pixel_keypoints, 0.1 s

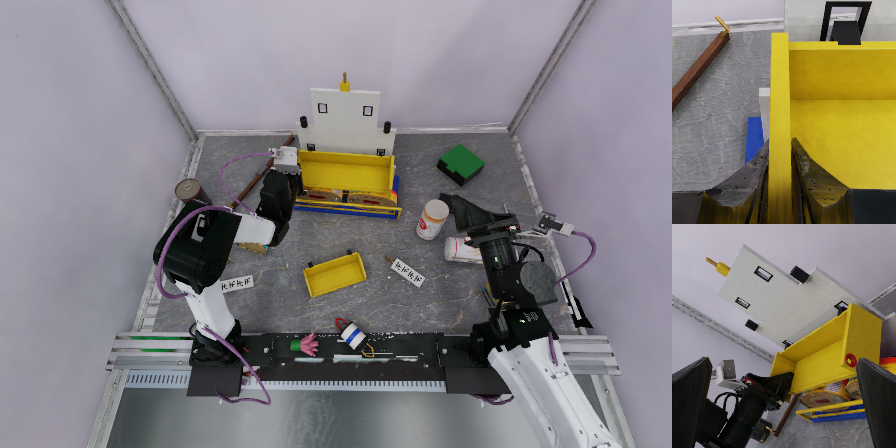R 266 -40 664, -14 -95 27, 53 15 83, 84. L -112 -156 922, 13 -81 57, 99 9 -10, 8. Camera 857, -3 -49 -87

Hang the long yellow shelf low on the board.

R642556500622463496631478504 L453467506465422511459421510
